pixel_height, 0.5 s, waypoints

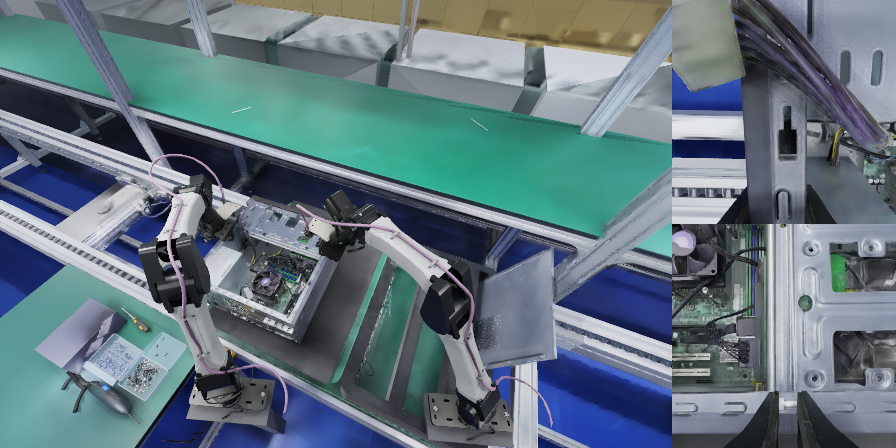R -33 704 485, -47 86 20, 40 1 92, 9. L -354 739 565, 9 97 21, 92 0 -39, 22. Camera 890, 1 77 64, 100 -1 0

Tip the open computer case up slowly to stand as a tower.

R327257161500500500499 L228234161505498499478
